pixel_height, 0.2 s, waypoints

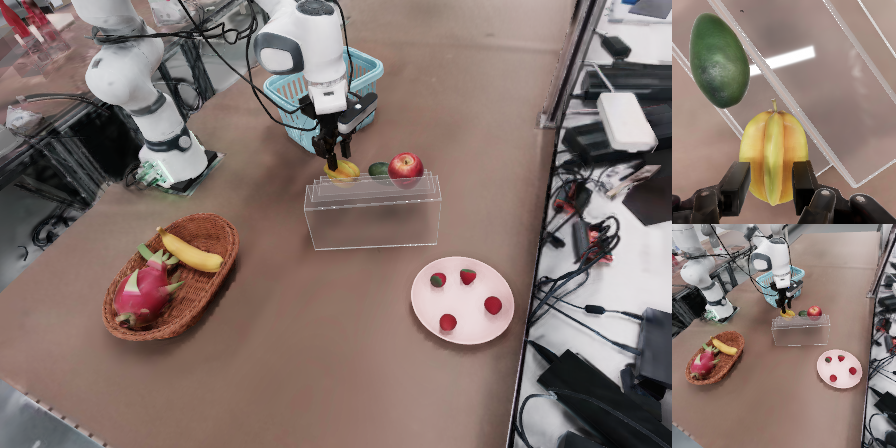R -75 630 767, 0 100 0, -63 0 -78, 35. Camera 739, -10 75 66, 99 13 0

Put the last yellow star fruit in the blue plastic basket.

R340163097500500500495
